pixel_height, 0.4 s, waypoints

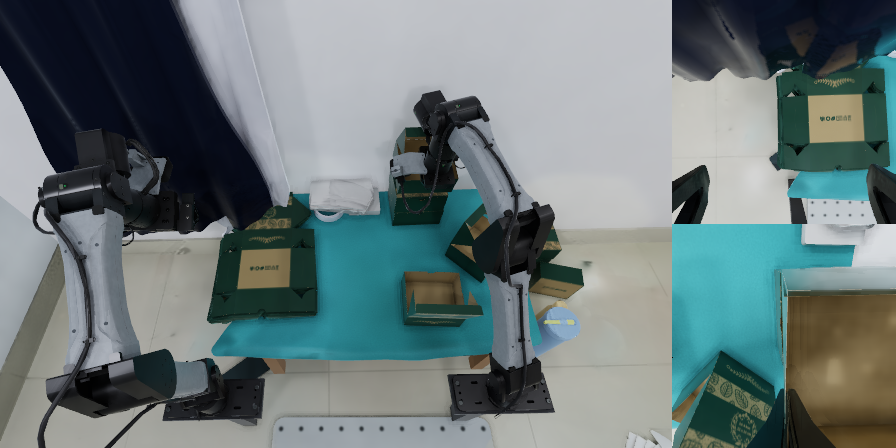R 209 702 568, 1 99 14, -3 -14 99, 2. L -332 585 402, 1 89 45, 100 -2 2, 98. Camera 903, -2 84 55, 100 2 0

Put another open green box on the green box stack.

R429186183500498499498 L169217318500500500500
